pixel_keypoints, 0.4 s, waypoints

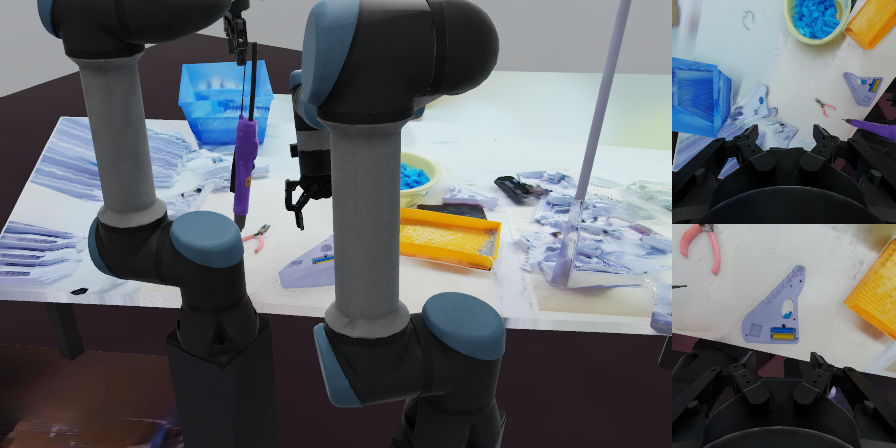R -24 -1 1274, 9 95 29, 98 -14 15, 85. L -227 -384 1450, 0 85 53, 34 50 -80, 85. Camera 794, 0 -85 -52

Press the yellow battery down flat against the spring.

done
